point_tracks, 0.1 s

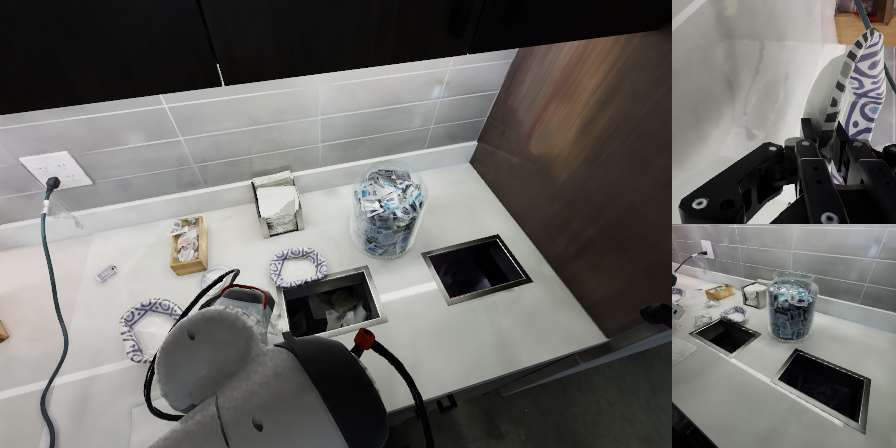R -403 289 778, -91 3 41, -33 -64 -69, 16. Camera 855, 0 -61 -79
0: (210.8, 345.9, 0.729)
1: (179.7, 342.4, 0.791)
2: (169.8, 336.8, 0.766)

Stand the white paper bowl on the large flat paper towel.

0: (221.3, 348.1, 0.711)
1: (185.1, 350.9, 0.762)
2: (174.7, 346.1, 0.735)
